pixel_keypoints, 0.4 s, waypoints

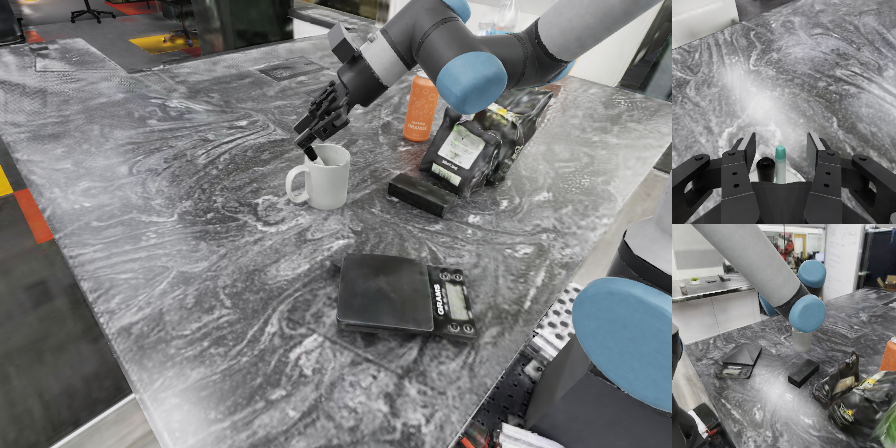R -55 -157 626, -74 54 40, -8 -66 75, 46. Camera 427, 5 -76 -65

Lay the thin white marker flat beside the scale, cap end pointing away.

R521293500468369526468360476
